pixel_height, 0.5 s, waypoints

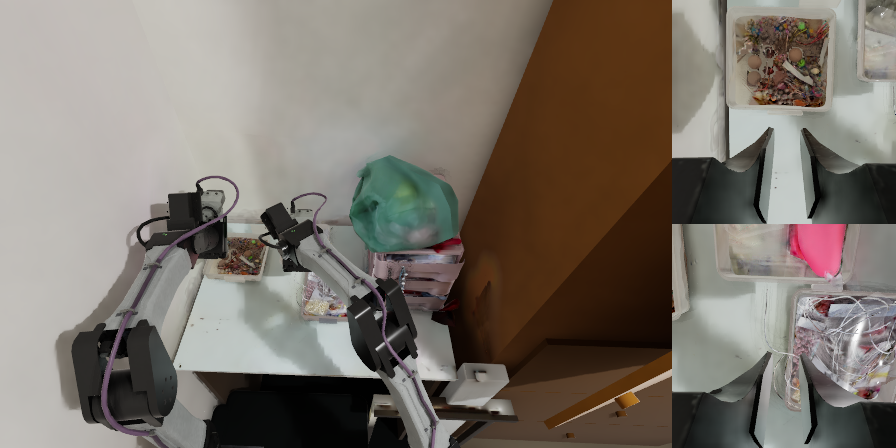R -98 763 533, -1 84 55, 100 1 -1, 23. L -297 687 539, 2 70 72, 100 1 -4, 22. Camera 868, 0 74 67, 100 1 0

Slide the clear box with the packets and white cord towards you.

R303265103501501497499 L222246179503499499501
